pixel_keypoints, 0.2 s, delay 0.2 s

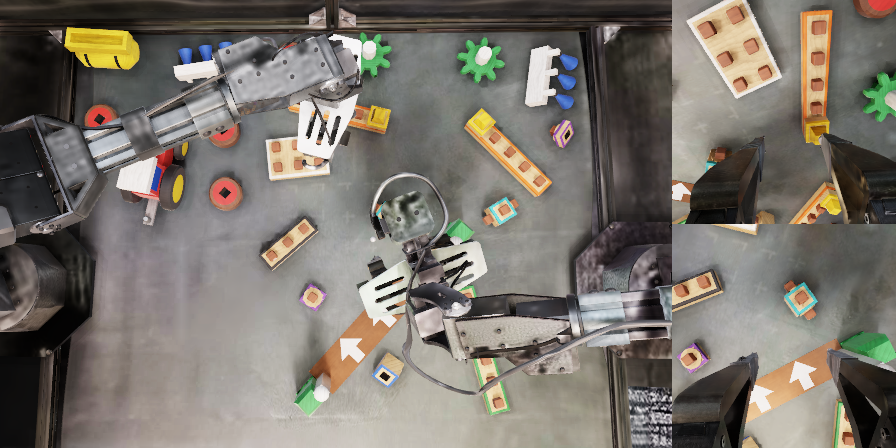R 88 39 733, -15 -28 95, 94 -35 5, 53. L 4 -147 768, 5 2 100, 26 -97 1, 45. Camera 861, -1 -12 -99

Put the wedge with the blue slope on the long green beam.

R590616509536583508590563514 L460334471476330476463402475
